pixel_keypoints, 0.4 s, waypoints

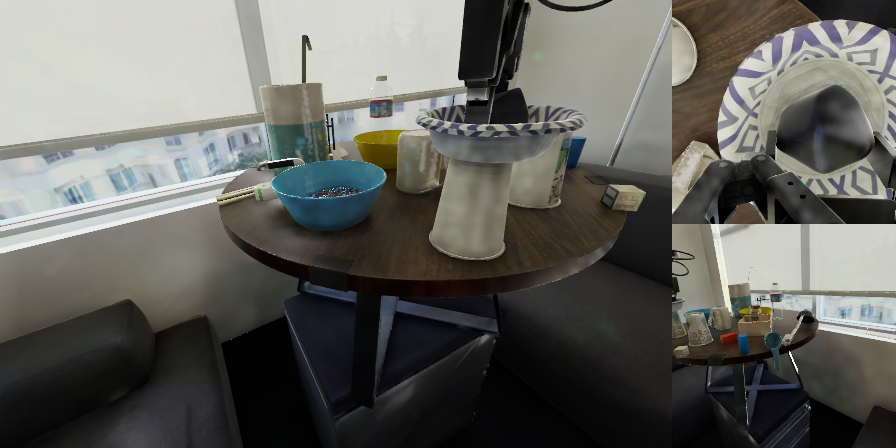R 157 -112 285, 8 88 47, -61 41 -67, 68. Camera 196, -7 -88 -47

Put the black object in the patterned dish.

R680113470662317493638334457
